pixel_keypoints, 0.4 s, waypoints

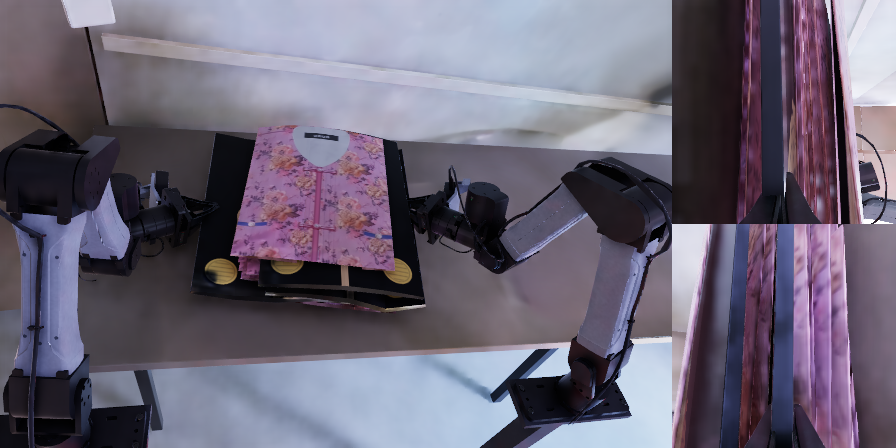R 141 -41 1012, -75 -36 56, 24 64 73, 8. L -242 -31 930, 74 -26 62, 34 -65 -68, 2. Camera 755, 17 -66 -73

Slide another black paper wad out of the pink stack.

R616513509567482519568492512 L300498492362469496361478491
